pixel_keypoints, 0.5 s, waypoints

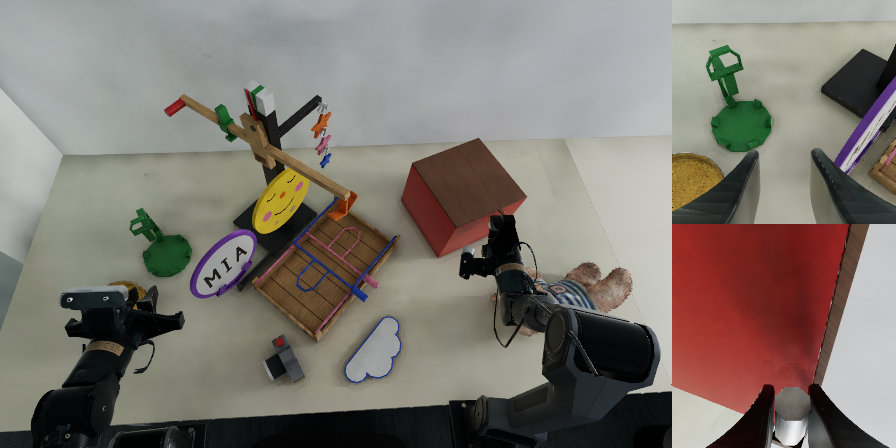R 349 0 852, 10 -69 72, -13 -72 -68, 16. L -319 117 643, -8 -45 89, 100 -5 6, 24. Camera 895, 2 -48 -88

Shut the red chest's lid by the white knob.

R670563502657514510660486494 L277685500320604500297607500
